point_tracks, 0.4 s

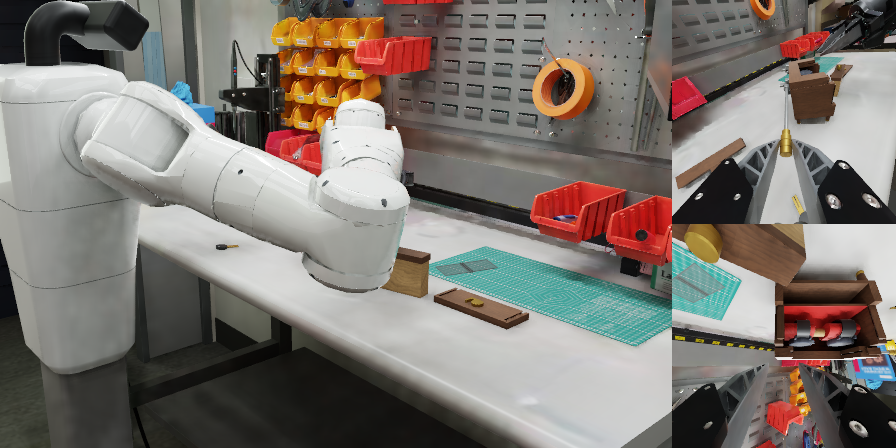R 71 -65 1333, 13 23 96, -99 -4 14, 36. L -182 -70 1483, 86 49 11, -14 44 -89, 14. Camera 471, 0 -96 -28
0: (369.2, 169.1, 1.217)
1: (389.7, 189.5, 1.329)
2: (359.5, 188.4, 1.337)
10: (196.0, 160.9, 1.470)
11: (245.5, 193.4, 1.468)
12: (249.6, 186.9, 1.498)

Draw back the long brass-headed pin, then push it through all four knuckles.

0: (369.3, 169.2, 1.217)
1: (389.9, 189.5, 1.329)
2: (359.5, 188.4, 1.337)
10: (201.3, 161.1, 1.468)
11: (251.8, 192.3, 1.472)
12: (254.2, 188.4, 1.490)
